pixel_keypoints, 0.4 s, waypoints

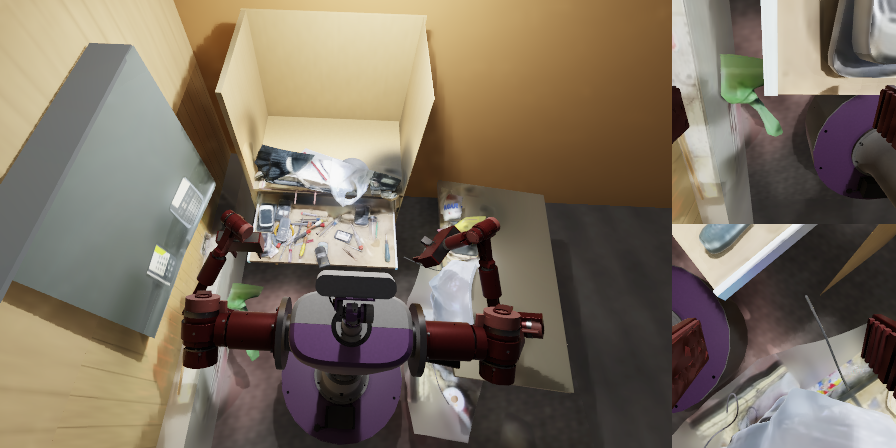R 335 110 1374, -34 25 91, 63 -65 41, 75. L -356 124 1418, 0 49 87, 100 3 -1, 92. Camera 1349, 1 -49 -87

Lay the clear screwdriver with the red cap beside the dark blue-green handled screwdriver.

R616545483591567486606539486 L405527501426547501399546501
